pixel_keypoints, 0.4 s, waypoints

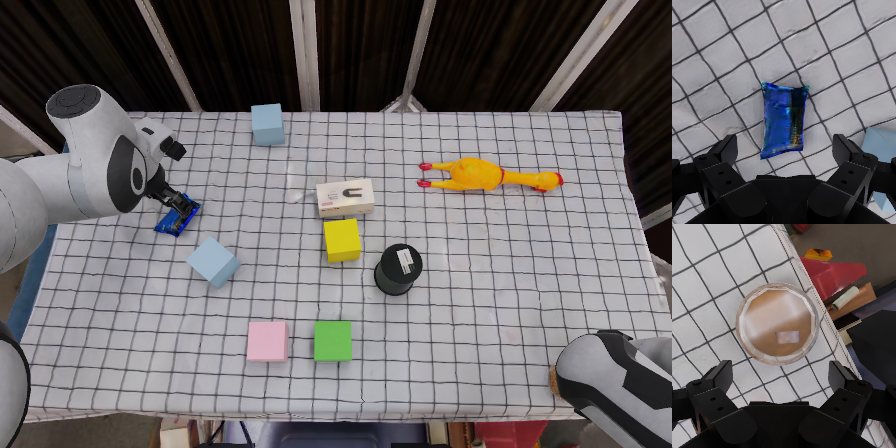R 433 267 697, -1 37 93, -48 81 -33, 85. L -355 -44 825, -1 37 93, 87 47 -17, 85. Camera 838, 1 -37 -93

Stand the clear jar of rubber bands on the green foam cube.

R784715511746681508730757511 L308428500352485501315454499
